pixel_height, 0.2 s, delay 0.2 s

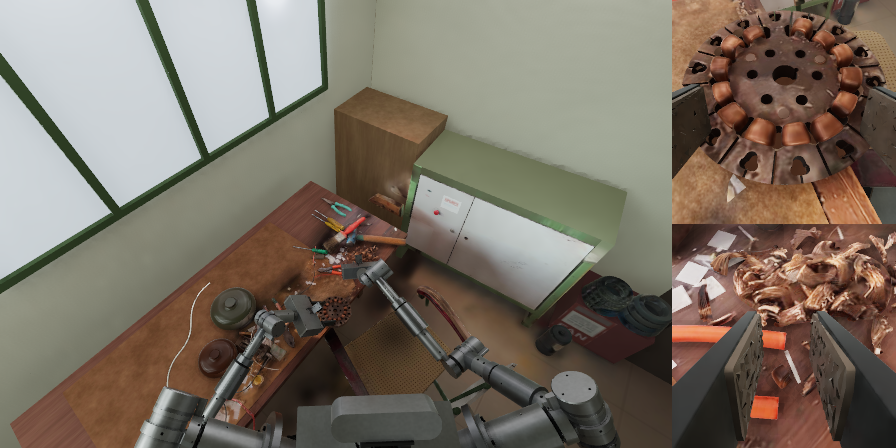R 67 1184 774, -6 72 70, 100 -1 9, 23. L -61 1183 551, 66 66 36, 48 0 -88, 78. Camera 1222, -2 76 65, 100 2 0

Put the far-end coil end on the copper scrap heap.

R357266034501501500501 L327313041499500501500
